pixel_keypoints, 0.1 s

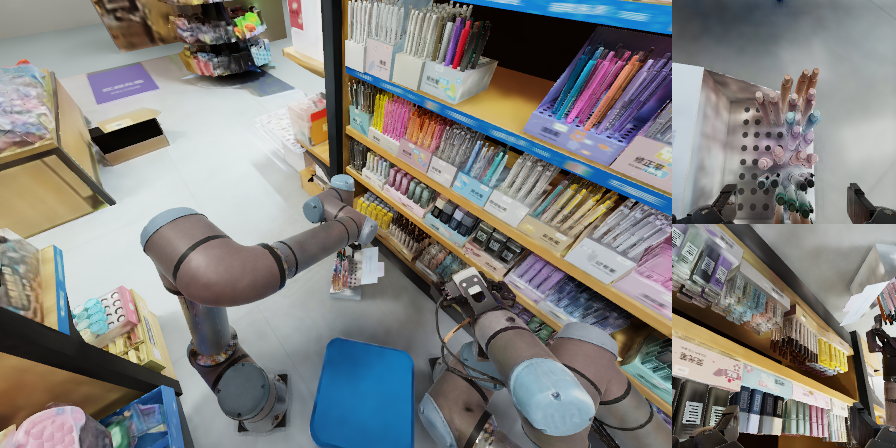R 286 120 605, 6 -33 94, -100 3 7, 88. L 20 121 994, 0 82 57, -99 -7 10, 86. Camera 966, -3 -65 -76

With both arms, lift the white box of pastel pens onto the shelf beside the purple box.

R645625500647576500596577500 L506511503491547503521550502
